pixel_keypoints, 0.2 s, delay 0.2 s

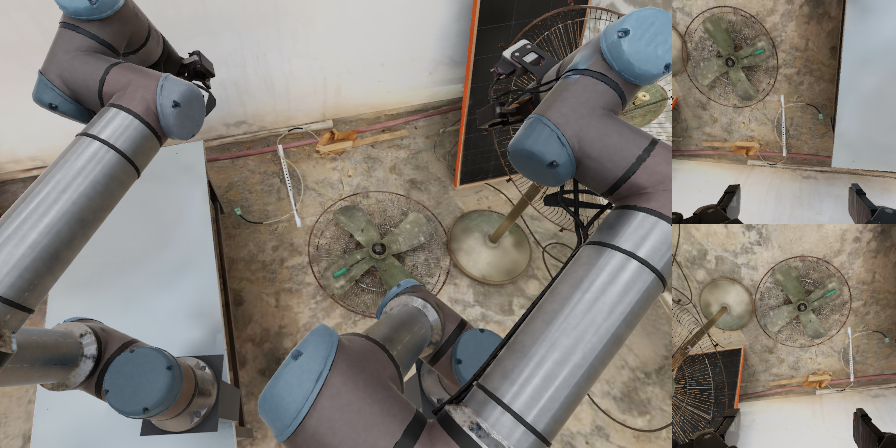R 313 -179 708, -1 1 100, -100 5 -1, 88. L -305 -273 797, 4 7 100, -97 24 2, 88. Camera 1339, 0 -49 -87

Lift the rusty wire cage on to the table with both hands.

L403256673397310647440284648
